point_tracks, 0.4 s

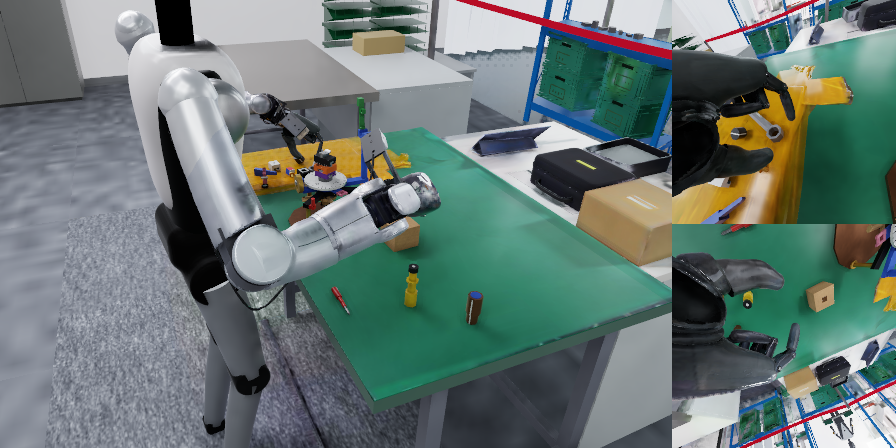R 129 -65 1141, -20 25 95, 89 -37 28, 49, tips 79 127 74, 41 141 146, 26 99 68, 2 107 72, -20 113 68. L -85 -220 1688, 16 95 26, -99 16 2, 46, tips 55 -120 98, 4 -141 151, -8 -97 68, -29 -99 69, -49 -97 67. Camera 768, 0 -86 -51
0: (416.4, 174.2, 1.027)
1: (383.3, 199.0, 1.131)
2: (411.1, 187.7, 1.151)
3: (0.079, 0.127, 0.074)
4: (0.041, 0.141, 0.146)
5: (0.026, 0.099, 0.068)
6: (0.002, 0.107, 0.072)
7: (-0.020, 0.113, 0.068)
10: (301.7, 114.8, 1.658)
11: (298.3, 155.2, 1.689)
12: (319.0, 151.7, 1.688)
13: (0.055, -0.120, 0.098)
14: (0.004, -0.141, 0.151)
15: (-0.008, -0.097, 0.068)
16: (-0.029, -0.099, 0.069)
17: (-0.049, -0.097, 0.067)

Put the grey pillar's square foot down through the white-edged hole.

0: (416.2, 174.9, 1.027)
1: (381.9, 199.9, 1.131)
2: (411.8, 187.9, 1.151)
3: (0.079, 0.127, 0.073)
6: (0.002, 0.107, 0.071)
10: (309.2, 119.0, 1.686)
11: (303.1, 155.3, 1.748)
12: (322.6, 154.3, 1.743)
